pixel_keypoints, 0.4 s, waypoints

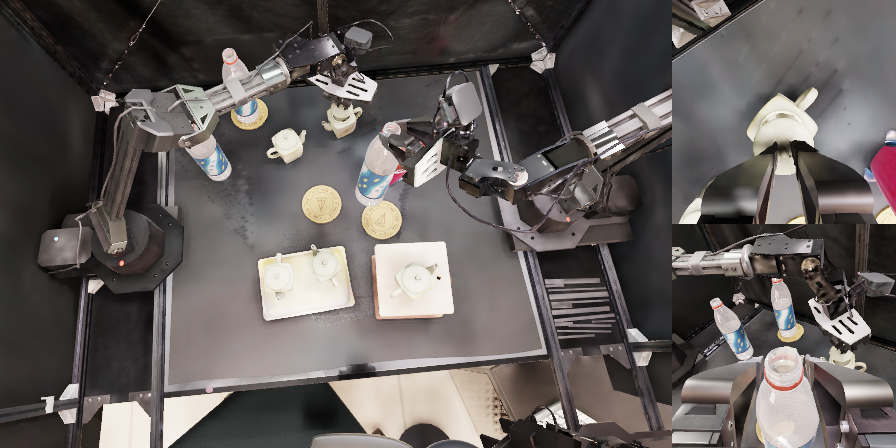R 92 -156 678, -72 -47 51, 69 -59 42, 33. L 14 -280 943, 7 15 99, 91 40 -13, 8. Camera 933, -1 -30 -95

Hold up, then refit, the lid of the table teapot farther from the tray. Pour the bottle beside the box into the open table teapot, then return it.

R609475608551439614557427588 L502277491510318493502314492
